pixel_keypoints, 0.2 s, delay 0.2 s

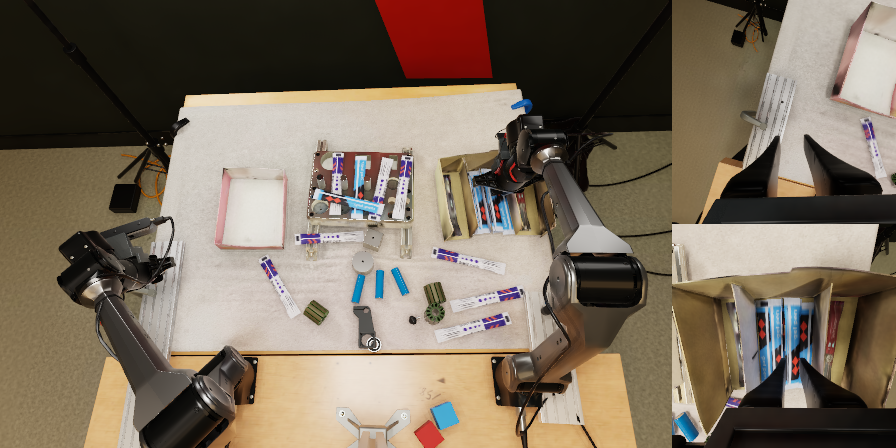R 368 -77 950, 7 25 97, 100 -7 -6, 16. L -378 100 864, -1 8 100, 95 -32 4, 28. Camera 955, -8 -38 -92

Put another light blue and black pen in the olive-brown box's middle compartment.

R653411446626447451644438455 L289576500331566500306579500
